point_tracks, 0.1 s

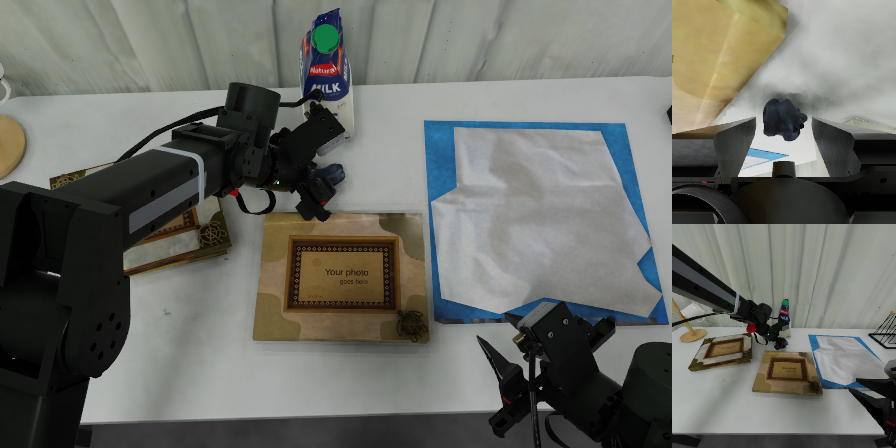R 184 123 608, -52 -41 75, -79 55 -26, 42. L -23 -65 790, 53 5 85, -55 -74 39, 53. Camera 702, -2 -44 -90
0: (593.0, 403.2, 0.518)
1: (518.8, 317.1, 0.616)
2: (479.4, 350.2, 0.600)
10: (268.4, 168.4, 0.688)
11: (307.1, 162.3, 0.804)
12: (334.2, 197.7, 0.776)

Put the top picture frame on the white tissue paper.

0: (575.5, 387.6, 0.524)
1: (508.0, 309.2, 0.629)
2: (464.7, 341.7, 0.609)
10: (254.6, 161.8, 0.652)
11: (296.6, 155.9, 0.768)
12: (325.7, 192.1, 0.739)
